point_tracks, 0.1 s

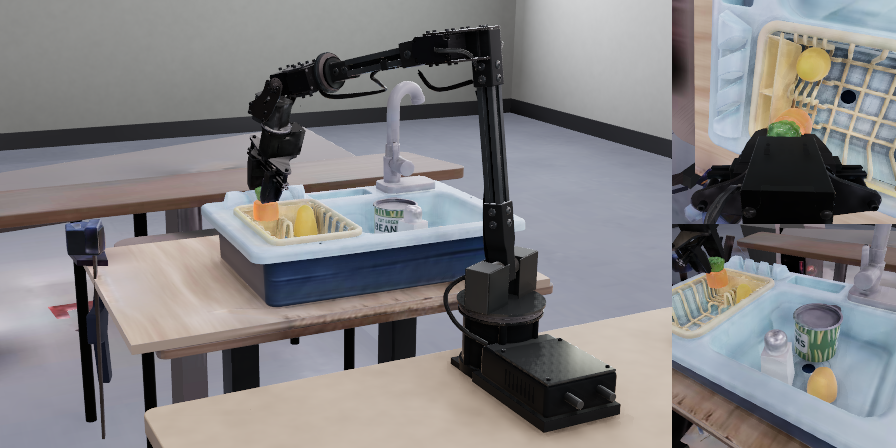R -100 -51 1332, -19 83 53, 52 54 -66, 28. Camera 450, 0 -96 -28
0: (277.0, 108.9, 1.268)
1: (255.2, 177.9, 1.348)
2: (271.6, 195.9, 1.316)

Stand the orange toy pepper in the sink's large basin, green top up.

0: (281.5, 101.7, 1.265)
1: (259.8, 172.3, 1.342)
2: (273.7, 187.5, 1.316)
